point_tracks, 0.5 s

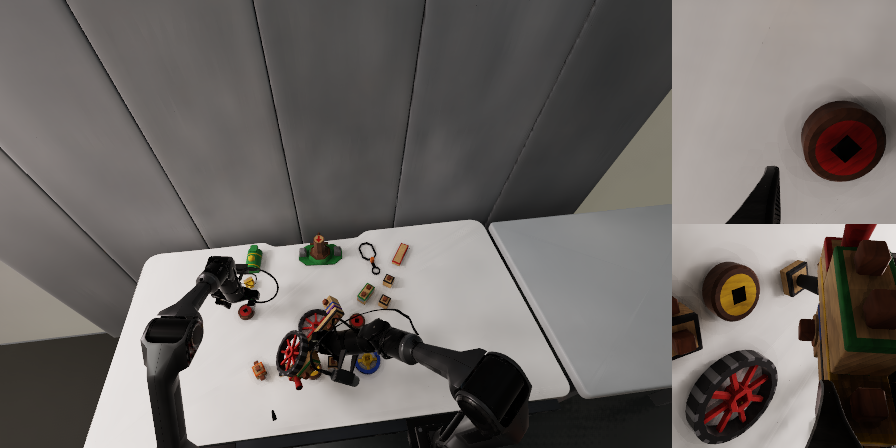R -48 324 844, -69 35 64, -72 -46 -52, 31. L -304 261 1036, 3 66 75, 100 3 -7, 74. Camera 1007, -3 -65 -76
0: (350.4, 342.1, 0.767)
1: (324.9, 350.0, 0.857)
2: (310.3, 345.0, 0.831)
10: (231.3, 286.0, 0.945)
11: (256.0, 305.7, 1.033)
12: (227.3, 304.4, 1.039)

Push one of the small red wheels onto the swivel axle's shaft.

0: (350.3, 342.0, 0.767)
1: (320.5, 348.4, 0.849)
2: (314.8, 346.5, 0.838)
10: (235.2, 290.4, 0.965)
11: (259.3, 309.4, 1.052)
12: (230.9, 307.9, 1.059)
